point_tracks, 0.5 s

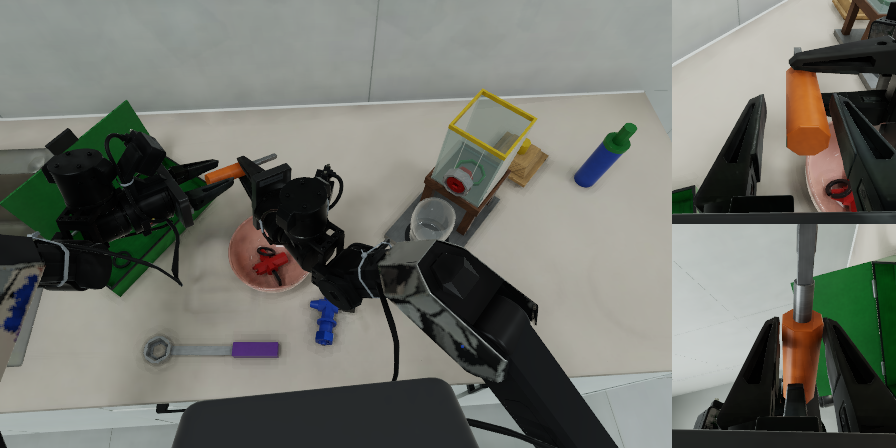R -141 -82 666, -60 -64 47, -12 66 74, 22. L -178 -73 647, 78 -42 47, 62 63 -46, 39. Camera 722, 0 -47 -88
0: (287.2, 220.4, 0.609)
1: (243.7, 160.0, 0.650)
2: (244.6, 180.4, 0.681)
10: (137.0, 207.3, 0.591)
11: (226.8, 186.7, 0.633)
12: (207.0, 163.5, 0.661)

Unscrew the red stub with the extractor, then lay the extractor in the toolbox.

0: (286.9, 220.9, 0.610)
1: (244.0, 166.0, 0.659)
2: (244.4, 175.7, 0.674)
10: (142.0, 206.4, 0.595)
11: (224.6, 179.0, 0.646)
12: (218.0, 171.4, 0.656)
